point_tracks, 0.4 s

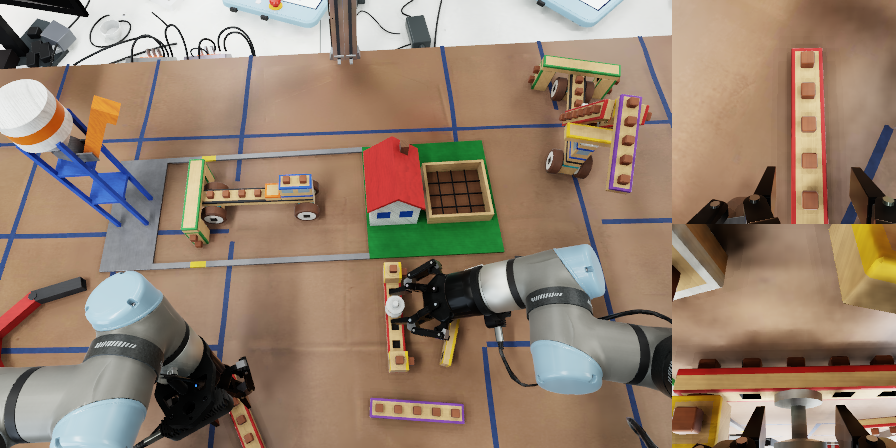R 109 150 783, -76 27 59, 1 91 -41, 47. L -172 306 713, 25 70 67, -88 45 -14, 52. Camera 828, -5 -41 -91
0: (457.4, 295.4, 0.712)
1: (395.0, 289.0, 0.797)
2: (397.4, 325.9, 0.769)
10: (197.3, 376.1, 0.632)
11: (211.0, 421.4, 0.707)
12: (251.0, 398.9, 0.718)

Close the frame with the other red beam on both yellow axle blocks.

0: (472.0, 292.0, 0.697)
1: (406.8, 285.5, 0.782)
2: (409.7, 323.2, 0.755)
10: (202.7, 381.8, 0.644)
11: (215.7, 426.0, 0.718)
12: (255.0, 403.7, 0.729)
